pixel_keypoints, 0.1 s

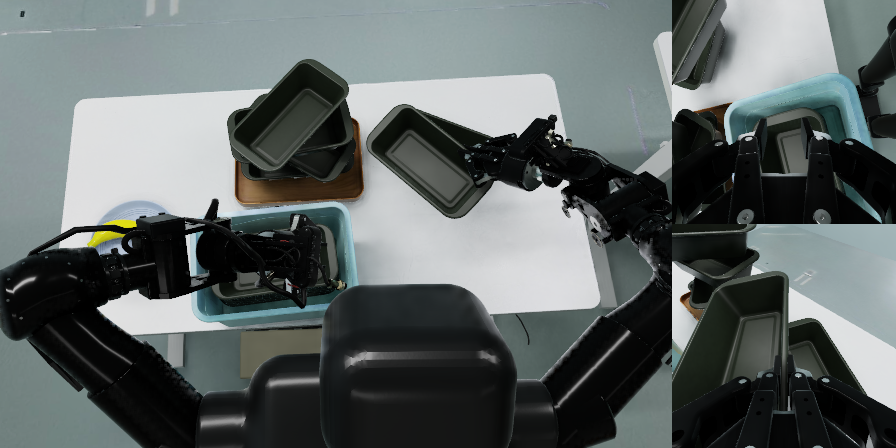R 256 -142 1116, -58 -30 75, 68 -69 25, 8. L -31 56 1015, 46 6 89, -10 99 -2, 37. Camera 1227, -1 -33 -94

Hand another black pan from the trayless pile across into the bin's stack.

R673431458615422459620410457 L472526508509556500518506494
